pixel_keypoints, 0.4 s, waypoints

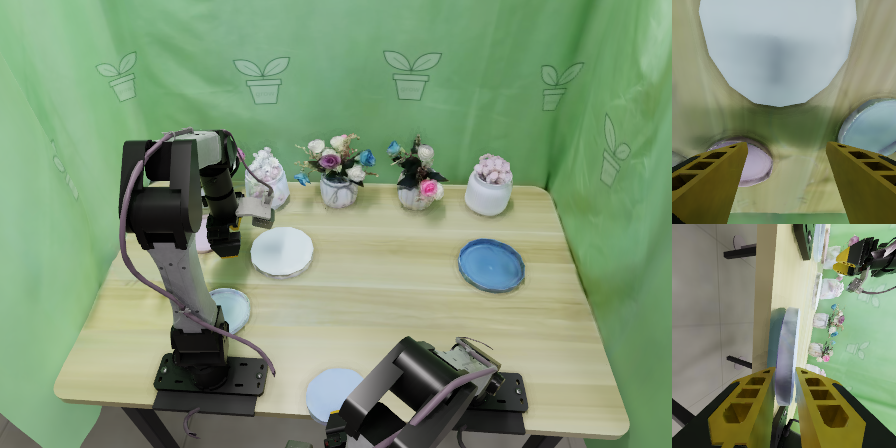R 9 325 793, -16 -40 90, -12 -90 -42, 16. L -220 32 1029, 7 72 69, 8 68 -73, 79. Camera 823, -2 -70 -72

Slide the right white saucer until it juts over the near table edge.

R520868487508788486506775495 L399454515401541516413490516
